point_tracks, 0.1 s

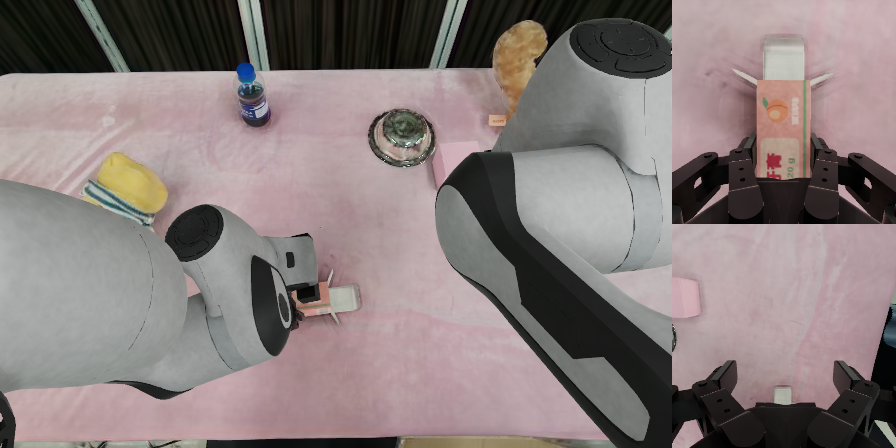R 194 13 634, 0 41 91, 13 90 -41, 85. L -69 125 811, 25 36 90, 14 91 -40, 42. Camera 832, 1 -38 -92
0: (518.4, 189.7, 0.525)
1: (476.6, 198.1, 0.656)
2: (497.3, 272.5, 0.613)
10: (267.0, 281.8, 0.703)
11: (296.1, 318.8, 0.799)
12: (292.2, 282.1, 0.824)

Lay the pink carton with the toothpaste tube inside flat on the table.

0: (532.6, 189.6, 0.529)
1: (484.4, 195.5, 0.659)
2: (505.0, 270.0, 0.619)
10: (267.0, 281.6, 0.704)
11: (294.9, 316.9, 0.802)
12: (291.0, 280.3, 0.825)
